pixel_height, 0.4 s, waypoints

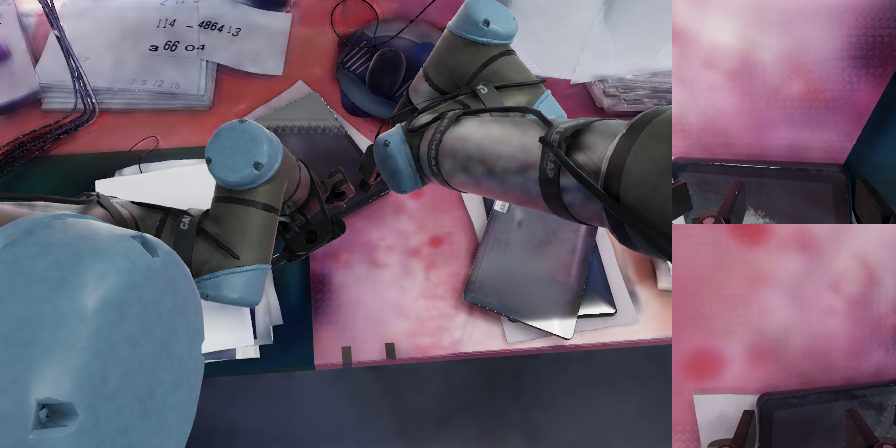R 70 789 487, -36 91 -19, -72 -40 -56, 61. L -25 792 426, 24 94 24, -86 32 -40, 74. Camera 826, 0 89 46, 100 0 0

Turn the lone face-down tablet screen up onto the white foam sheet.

R379185030500500500499 L319218028500500500499
